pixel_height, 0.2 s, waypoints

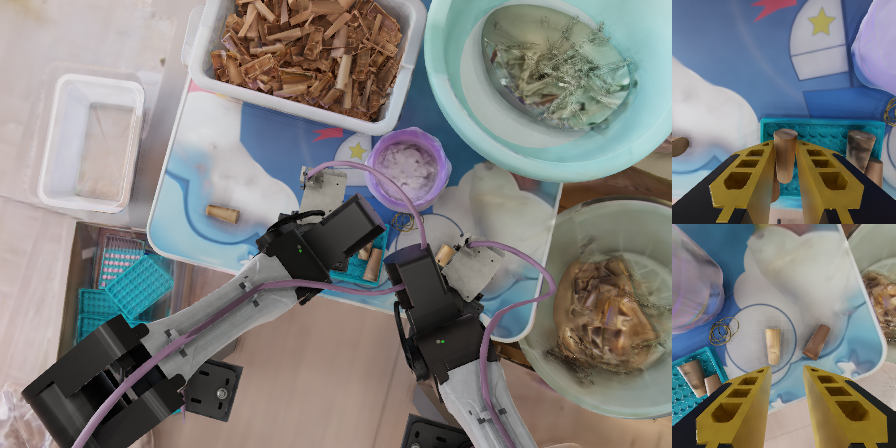R 155 904 1, 24 91 34, 83 -1 -56, 31. L -27 933 79, 5 94 32, 99 1 -17, 20. Camera 963, 0 100 9, 100 0 0

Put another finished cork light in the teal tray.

R447282058500498500501 L316229025500501500495
